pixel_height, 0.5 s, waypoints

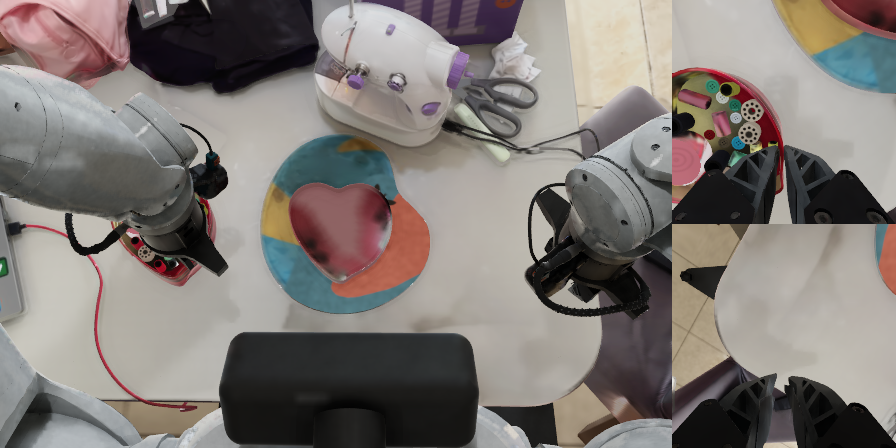R 219 791 256, 0 100 0, -52 0 85, 13. L -217 842 307, 0 100 0, 74 0 -67, 3. Camera 886, -5 92 38, 100 5 0

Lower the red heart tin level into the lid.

R574277095500500500502 L199246071500500500497
